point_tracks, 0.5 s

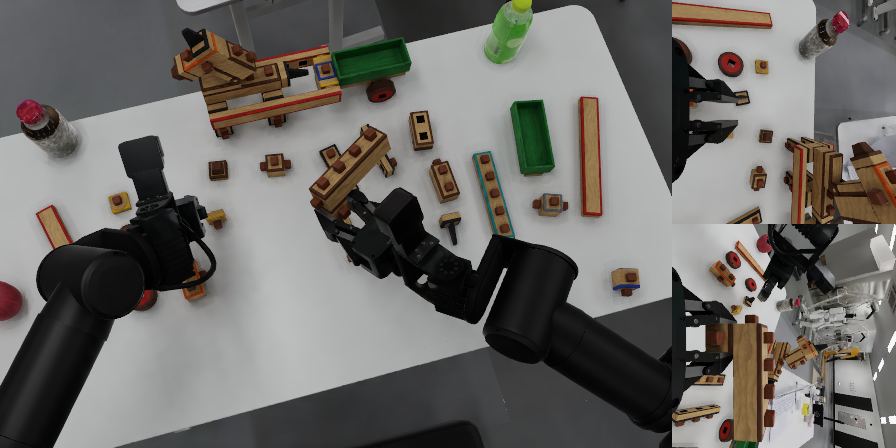R -4 -22 881, -70 -47 54, 67 -70 26, 31. L -241 -25 964, -15 -25 96, 96 -26 8, 24. Camera 1045, 0 -28 -96
0: (397.9, 249.9, 0.815)
1: (321.1, 220.7, 0.874)
2: (345.6, 195.4, 0.887)
10: (170.3, 227.6, 0.849)
11: (192.7, 204.1, 0.966)
12: (164.2, 211.7, 0.962)

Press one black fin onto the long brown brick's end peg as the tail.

0: (397.3, 225.8, 0.823)
1: (318.5, 209.1, 0.878)
2: (325.9, 199.4, 0.888)
10: (168.4, 231.2, 0.903)
11: (181.5, 210.6, 1.021)
12: (156.6, 223.3, 1.015)
